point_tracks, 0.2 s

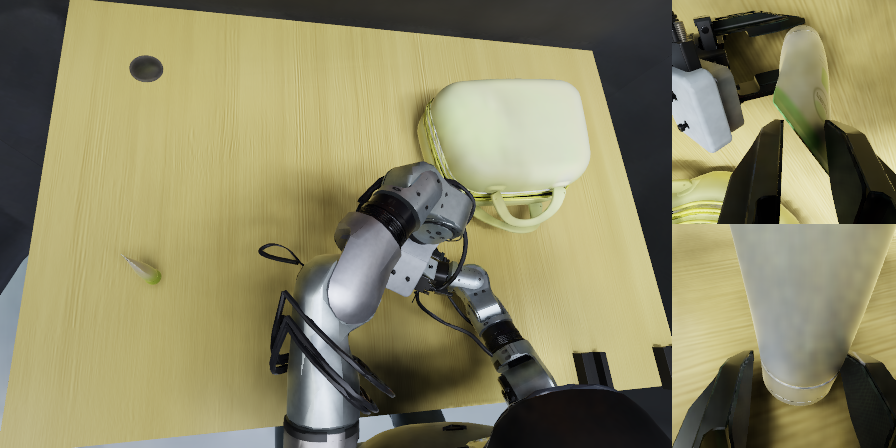R 73 65 740, -95 -22 20, 28 -90 34, 40. L 94 27 620, -18 23 96, -89 -44 -6, 19. Camera 715, 19 -28 -94
0: (440.3, 274.6, 0.715)
1: (371.1, 274.2, 0.729)
2: (379.0, 244.1, 0.750)
10: (427.0, 223.1, 0.506)
11: (385.2, 235.7, 0.619)
12: (407.7, 246.9, 0.622)

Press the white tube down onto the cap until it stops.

0: (440.0, 274.5, 0.716)
1: (369.5, 278.6, 0.727)
2: (380.4, 238.6, 0.754)
10: (426.9, 223.0, 0.506)
11: (380.1, 233.1, 0.619)
12: (411.7, 249.0, 0.622)
